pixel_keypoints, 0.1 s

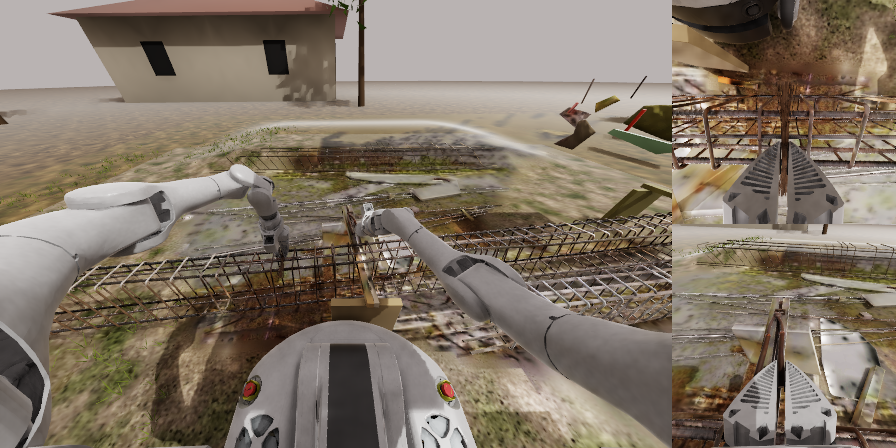R 119 32 961, -12 12 98, 98 -12 14, 12. L -232 134 816, -1 69 73, -99 7 -9, 11. Base. Camera 985, -1 -78 -62

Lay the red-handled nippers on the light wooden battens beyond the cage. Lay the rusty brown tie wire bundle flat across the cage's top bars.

R530506501521510502525510499 L441520501445546501450545500 B500500500
